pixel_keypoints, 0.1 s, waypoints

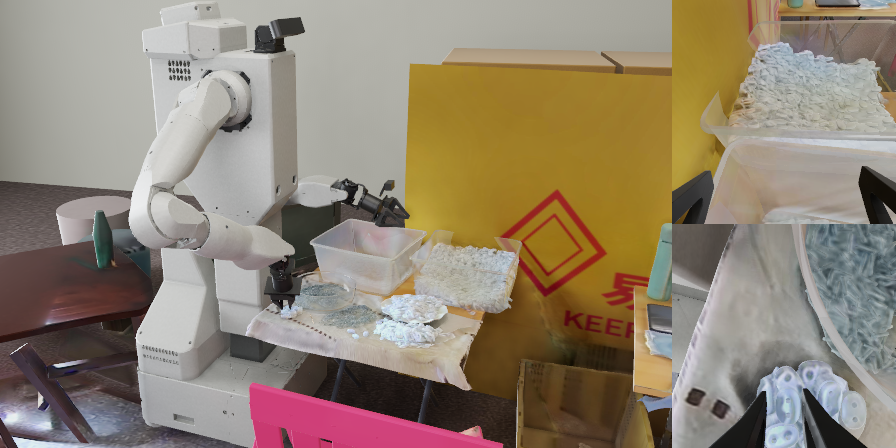R -147 241 1918, 4 74 67, 100 3 -9, 21. L 221 -13 2141, 88 45 -16, -33 33 -88, 89. Camera 902, 0 -94 -34

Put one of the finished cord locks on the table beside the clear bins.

R448580500446621500457622500 L534470500
